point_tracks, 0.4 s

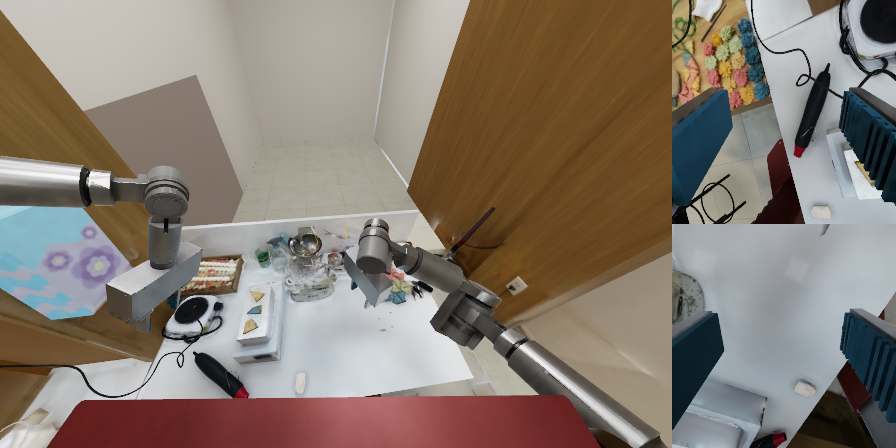R 79 225 596, -1 71 70, 53 60 -60, 62. L -403 206 428, -44 80 42, 14 -39 91, 57. Base. Camera 855, 1 -72 -70
0: (365.5, 275.3, 0.512)
1: (353.4, 284.9, 0.621)
2: (369.1, 306.1, 0.572)
10: (161.9, 278.5, 0.379)
11: (174.8, 301.3, 0.463)
12: (140.9, 329.5, 0.394)
base: (0.000, 0.000, 0.000)

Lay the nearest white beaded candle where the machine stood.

0: (365.5, 275.2, 0.513)
1: (353.4, 284.8, 0.621)
2: (369.2, 306.2, 0.572)
10: (161.9, 278.6, 0.379)
11: (174.5, 301.5, 0.463)
12: (141.2, 329.3, 0.394)
base: (-0.001, -0.008, -0.038)
